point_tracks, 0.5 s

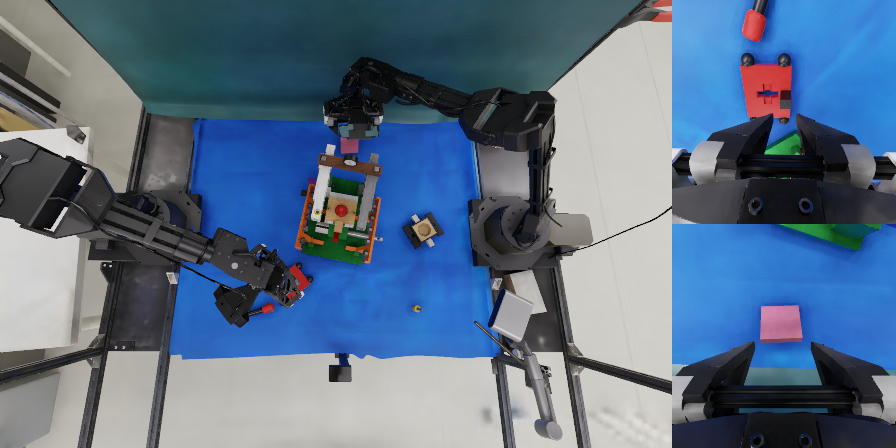R 40 -263 803, -7 32 94, -100 4 -9, 64. L -138 130 707, -2 20 98, -65 -75 14, 25. Camera 801, 2 -21 -98
0: (355.7, 100.0, 0.690)
1: (364.6, 131.0, 0.807)
2: (335.2, 131.4, 0.799)
10: (271.0, 274.8, 0.590)
11: (275.1, 269.1, 0.710)
12: (286.4, 283.2, 0.704)

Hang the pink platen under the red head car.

0: (355.6, 107.7, 0.712)
1: (364.4, 136.6, 0.829)
2: (335.6, 137.3, 0.822)
10: (271.1, 274.8, 0.590)
11: (275.1, 269.1, 0.710)
12: (286.5, 283.3, 0.704)
